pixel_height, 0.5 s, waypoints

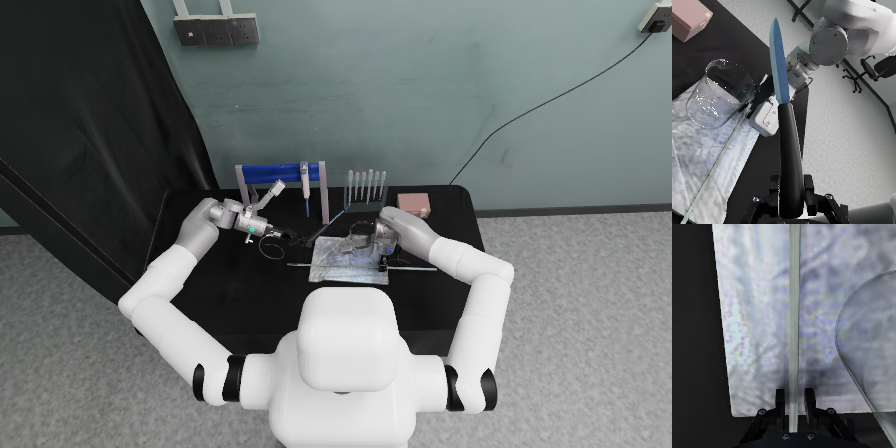R 153 1200 593, 0 100 1, 3 -1 100, 18. L -95 1001 577, 91 40 -12, 20 -67 -72, 23. Camera 1222, 0 84 54, 100 0 0

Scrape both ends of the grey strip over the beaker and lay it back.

R381266021500500500499 L307242221500500500489
